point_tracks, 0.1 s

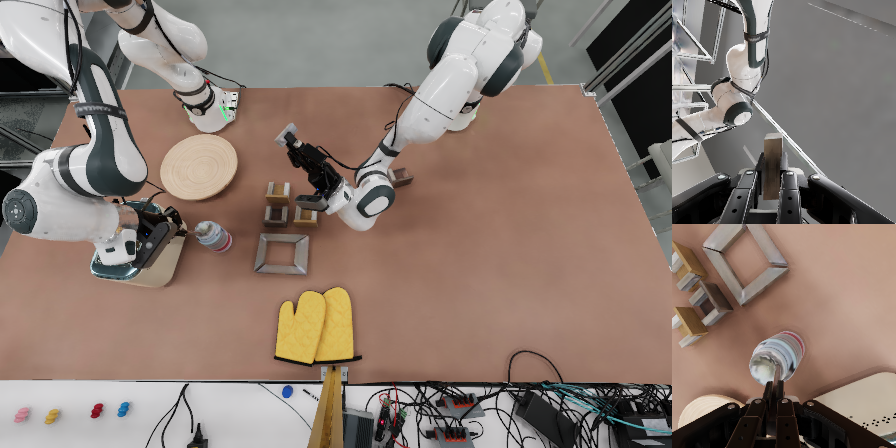R -447 23 763, 15 14 98, -56 83 -3, 8. L -116 -207 639, -59 -58 -57, 63 12 -77, 17. Camera 931, -1 -35 -94
0: (145.4, 226.7, 0.645)
1: (183.9, 228.1, 0.763)
2: (178.3, 236.0, 0.762)
10: (319.1, 172.6, 0.707)
11: (292.0, 137.4, 0.625)
12: (284.5, 139.4, 0.653)

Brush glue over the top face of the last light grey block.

0: (121.6, 218.3, 0.582)
1: (166.7, 222.8, 0.700)
2: (162.2, 229.1, 0.699)
10: (319.1, 172.6, 0.707)
11: (290.2, 137.9, 0.631)
12: (286.1, 139.0, 0.647)
